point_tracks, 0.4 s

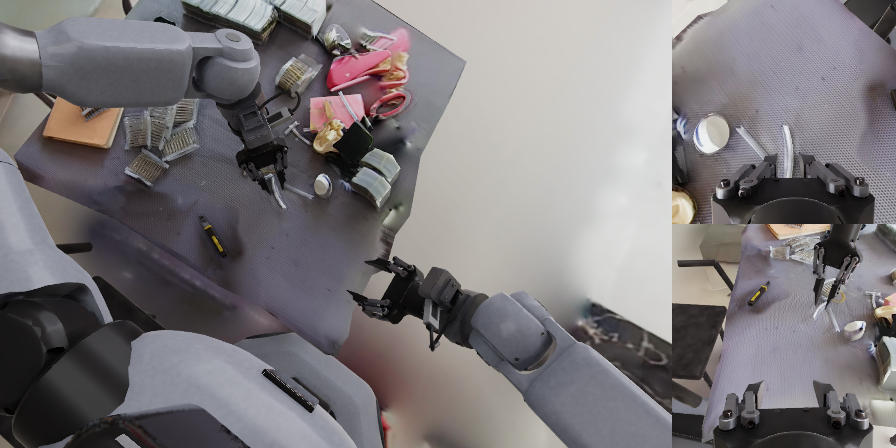R 41 91 879, -60 -16 78, 53 -82 24, 57. L -117 -67 1010, 14 56 81, -92 38 -10, 24. Camera 970, 0 -28 -96
0: (411.2, 297.4, 0.785)
1: (348.2, 297.4, 0.870)
2: (371.8, 258.9, 0.888)
10: (259.4, 146.4, 0.912)
11: (264.9, 193.3, 1.007)
12: (286.1, 184.8, 1.012)

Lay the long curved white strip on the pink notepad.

0: (411.2, 297.4, 0.786)
1: (348.0, 297.6, 0.870)
2: (371.9, 258.6, 0.888)
10: (259.9, 148.7, 0.921)
11: (271.1, 192.7, 1.017)
12: (280.7, 188.8, 1.019)
